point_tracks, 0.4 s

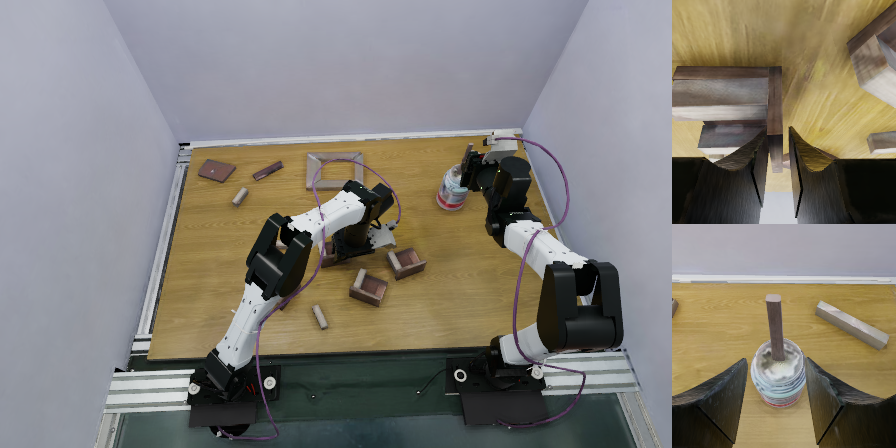R 343 -149 972, -7 -74 67, 100 -7 2, 46. L 5 90 1045, -8 56 83, 22 82 -53, 15. Camera 970, -2 -53 -85
0: (489.5, 197.3, 0.891)
1: (460.4, 165.1, 0.972)
2: (486.4, 163.2, 0.973)
10: (342.2, 233.7, 0.946)
11: (339.5, 263.4, 1.035)
12: (336.6, 252.2, 1.054)

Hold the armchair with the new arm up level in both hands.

0: (489.5, 197.3, 0.891)
1: (460.3, 165.0, 0.971)
2: (486.5, 163.2, 0.973)
10: (342.2, 233.6, 0.946)
11: (338.7, 260.8, 1.040)
12: (337.1, 254.4, 1.050)
